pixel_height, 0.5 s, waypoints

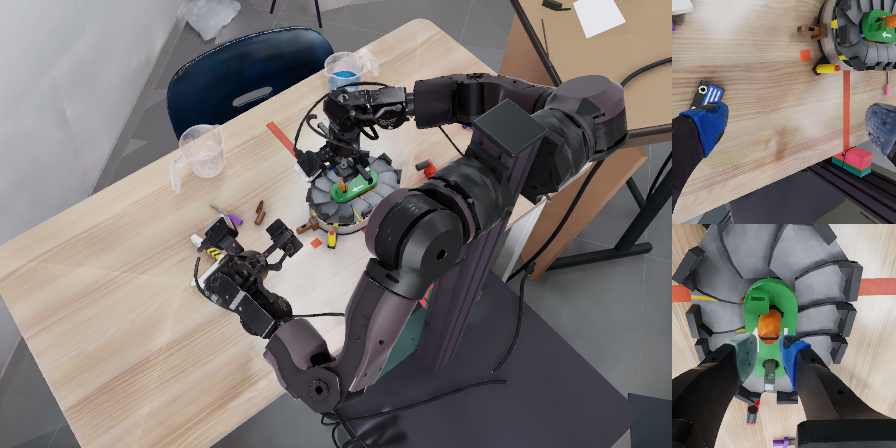R 15 1002 740, 0 100 1, -57 0 82, 15. L -119 950 533, 17 75 64, 72 -53 44, 92. Camera 1105, 0 85 53, 100 0 0

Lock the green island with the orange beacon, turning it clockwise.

R344179103500518500485 L268256155500500500501
